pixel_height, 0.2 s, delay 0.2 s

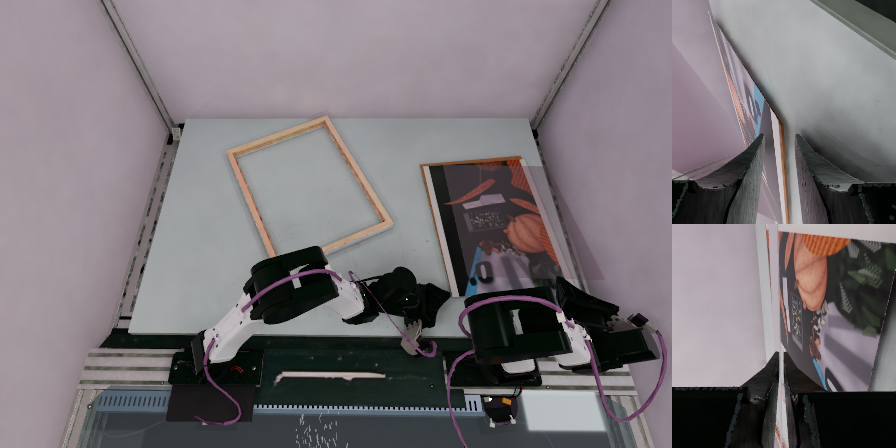R 489 853 334, 30 29 91, -2 95 -30, 2. L 237 939 329, 90 43 -5, -43 90 1, 22. Camera 959, -2 87 50, 100 2 0

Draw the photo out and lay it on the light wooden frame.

R574273160509498514498 L441304000498501506499
